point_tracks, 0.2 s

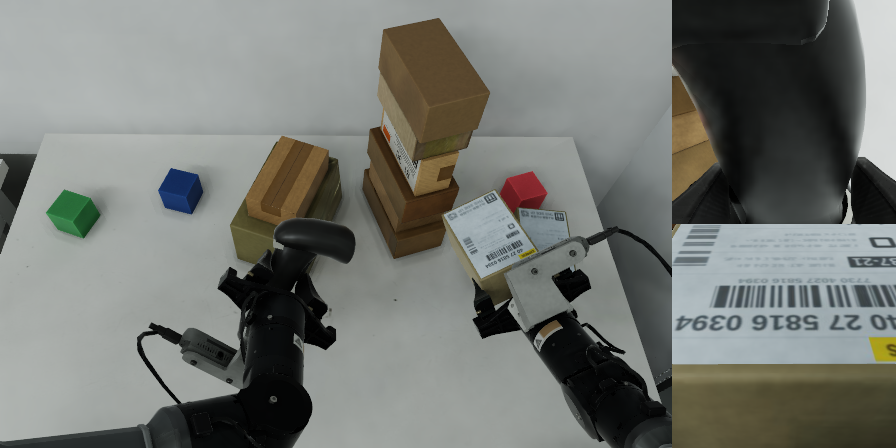R 230 69 738, -16 -45 88, 90 -44 -6, 80. L -63 59 667, -2 -51 86, -79 -52 -33, 54. Camera 779, 3 -55 -83
0: (552.6, 330.9, 0.632)
1: (473.6, 291.4, 0.741)
2: (541.8, 259.2, 0.734)
10: (276.4, 342.2, 0.564)
11: (258.5, 257.5, 0.654)
12: (308.5, 287.9, 0.679)

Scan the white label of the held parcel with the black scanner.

0: (573.3, 325.8, 0.623)
1: (509.0, 271.9, 0.728)
2: (552.7, 258.1, 0.723)
10: (274.9, 344.1, 0.568)
11: (269.0, 276.7, 0.672)
12: (293.3, 288.0, 0.680)
